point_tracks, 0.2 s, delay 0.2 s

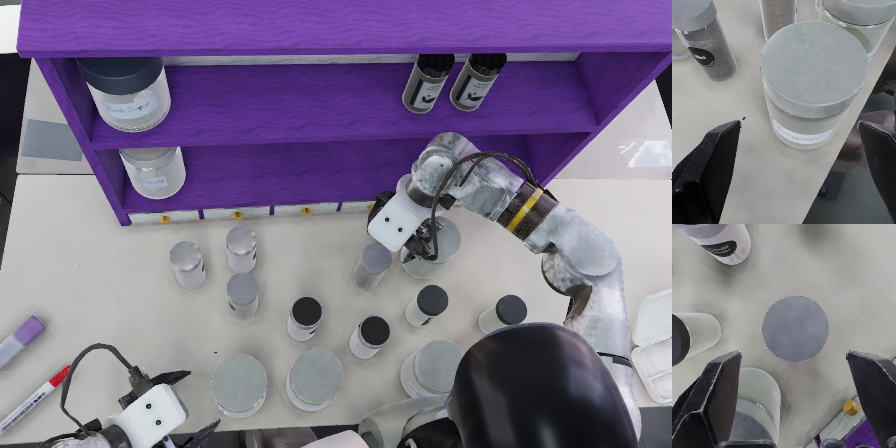R 77 26 815, -33 60 73, -77 -62 16, 58. L -170 220 713, 58 -20 79, 58 78 -23, 66. Camera 859, 13 -40 -91
0: (428.1, 188.0, 0.727)
1: (412.4, 260.0, 0.808)
2: (369.1, 225.6, 0.821)
10: (113.3, 450.9, 0.618)
11: (217.5, 431.1, 0.703)
12: (181.1, 372.5, 0.723)

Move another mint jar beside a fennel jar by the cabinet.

0: (423.7, 187.5, 0.728)
1: (411.9, 258.5, 0.811)
2: (366.7, 226.6, 0.822)
10: (111.8, 455.2, 0.621)
11: (215.8, 440.0, 0.705)
12: (181.8, 380.0, 0.728)
